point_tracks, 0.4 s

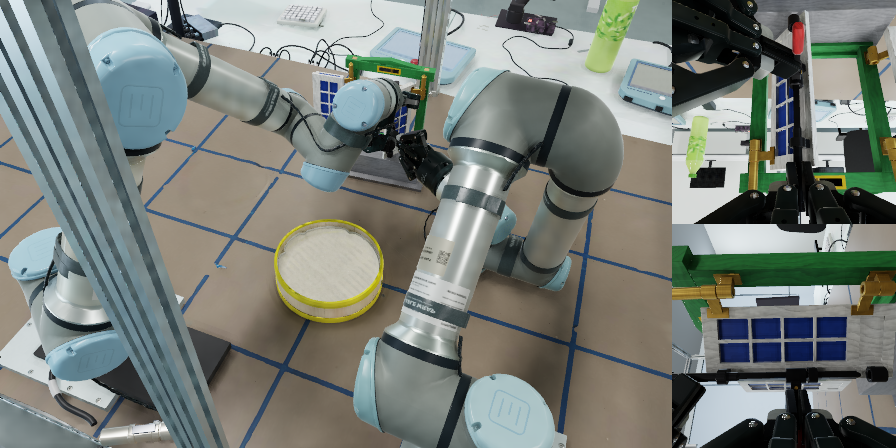R 128 -187 1213, -56 -61 56, 0 68 73, 6. L 120 -266 1155, 27 -26 93, -95 -23 22, 7. Camera 928, 0 -68 -73
0: (431.2, 168.1, 1.145)
1: (395.4, 132.8, 1.203)
2: (394.5, 142.2, 1.222)
10: (382.8, 97.9, 1.044)
11: (387.8, 93.8, 1.158)
12: (400.7, 96.2, 1.152)

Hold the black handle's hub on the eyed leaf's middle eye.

0: (431.1, 168.2, 1.146)
1: (395.2, 133.9, 1.206)
2: (394.5, 141.3, 1.220)
10: (382.6, 101.0, 1.049)
11: (389.2, 97.2, 1.163)
12: (398.7, 98.9, 1.158)
